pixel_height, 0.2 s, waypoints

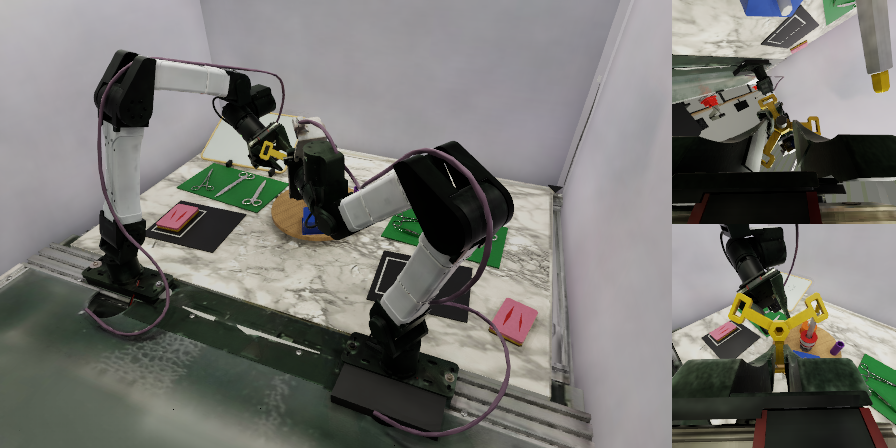R -84 455 801, -34 2 94, 94 1 34, 14. L -112 455 855, 68 53 -51, 73 -38 57, 43. Camera 673, 0 59 80, 100 0 0

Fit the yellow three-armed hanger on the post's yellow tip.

R296173217501500501486 L289165211501500499499
